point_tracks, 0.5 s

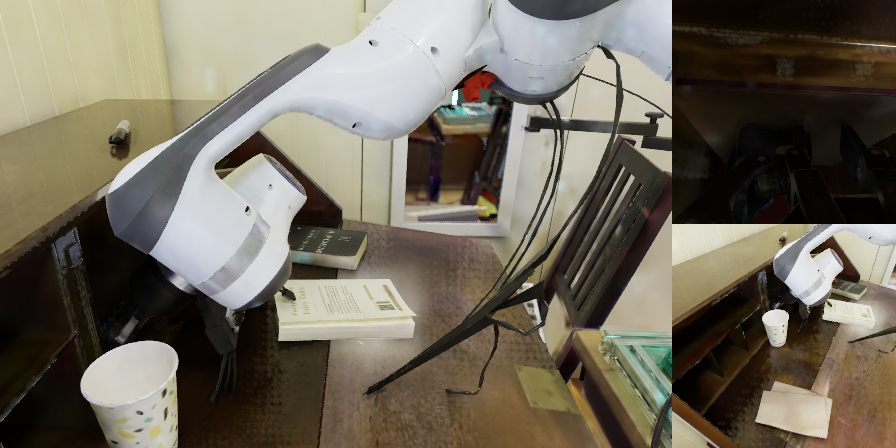R -311 159 630, -74 62 24, 4 41 -91, 30. Camera 428, 0 -91 -41
0: (157.0, 291.4, 0.601)
1: (104.4, 334.0, 0.653)
2: (88.7, 358.5, 0.607)

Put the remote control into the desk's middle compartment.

0: (169.3, 279.7, 0.594)
1: (118.5, 326.4, 0.648)
2: (104.2, 350.3, 0.603)
